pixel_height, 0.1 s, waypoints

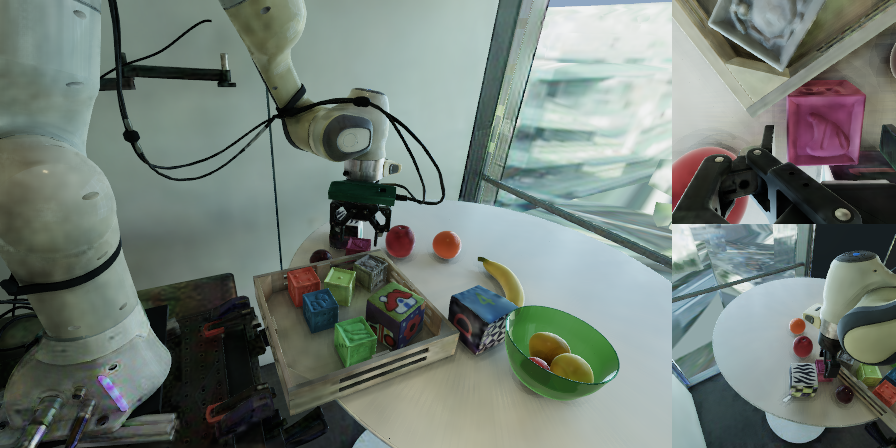R 63 422 689, -1 100 -2, -98 -1 20, 78. Camera 480, 1 48 88, 100 -2 0

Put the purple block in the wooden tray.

R359249033502501499501
